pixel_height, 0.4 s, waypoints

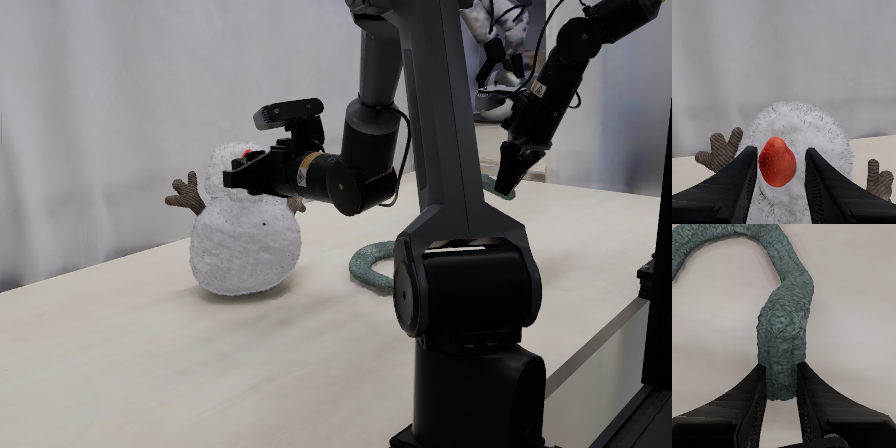R 249 236 1125, -34 92 19, 46 -1 89, 19. L -111 190 1018, -63 6 78, 78 0 63, 32. Camera 370, 0 26 97, 100 0 0

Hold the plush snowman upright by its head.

R506183134500500500481 L256169176498501500501
